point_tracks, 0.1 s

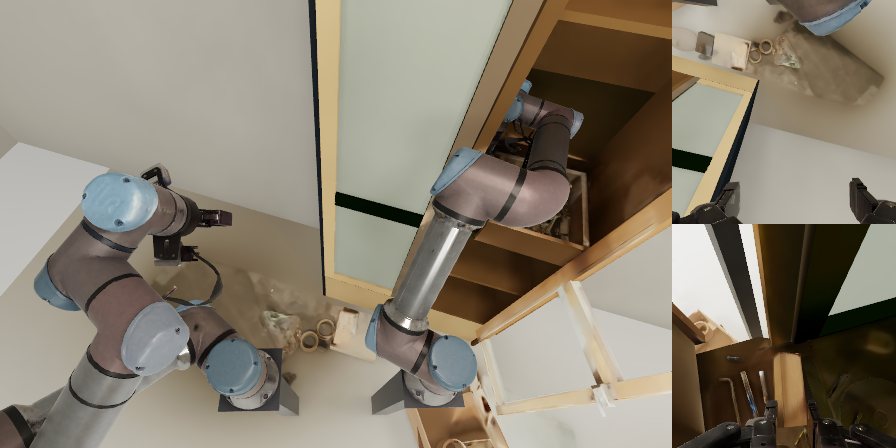R 444 -177 1198, -26 75 61, -81 -52 28, 26. L -287 -6 751, -2 7 100, -100 0 -2, 87. Camera 1062, 1 -52 -86
0: (483.9, 141.3, 1.125)
1: (471.8, 175.7, 1.192)
2: (459.6, 169.4, 1.204)
10: (178.6, 216.0, 0.631)
11: (177.4, 221.0, 0.750)
12: (227.7, 221.3, 0.752)

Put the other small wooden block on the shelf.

0: (464.5, 154.8, 1.185)
1: (452.2, 186.1, 1.250)
2: (446.9, 183.8, 1.255)
